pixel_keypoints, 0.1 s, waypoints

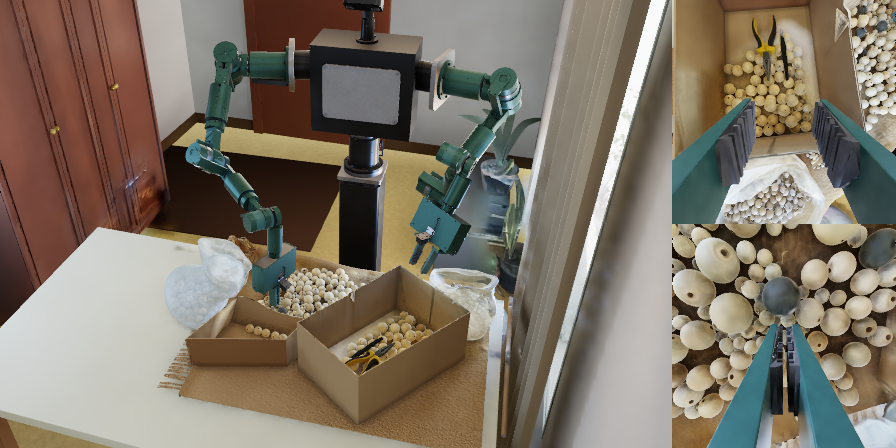R -185 230 1947, -5 85 52, -56 41 -73, 4. L 225 108 1740, -40 87 29, -55 -48 69, 40. Camera 1335, 0 -83 -56

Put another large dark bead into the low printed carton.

R439567501440614500438618503 L603503501577554500589569503
